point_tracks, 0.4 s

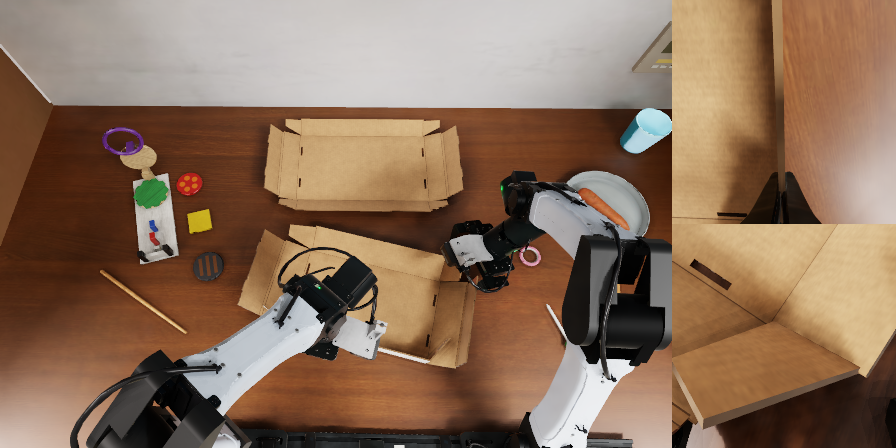R 256 88 889, -46 50 74, -32 -87 39, 95. L -20 202 804, 2 37 93, -26 90 -36, 3. Camera 868, -1 -42 -91
0: (504.8, 239.7, 0.801)
1: (473.4, 293.2, 0.867)
2: (449.4, 242.4, 0.911)
10: (322.4, 322.4, 0.693)
11: (323.8, 339.2, 0.800)
12: (327.1, 327.0, 0.808)

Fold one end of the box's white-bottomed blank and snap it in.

0: (500.6, 240.7, 0.804)
1: (467.4, 294.1, 0.867)
2: (444.1, 243.0, 0.911)
10: (322.4, 322.5, 0.693)
11: (324.0, 338.4, 0.801)
12: (326.9, 327.7, 0.808)
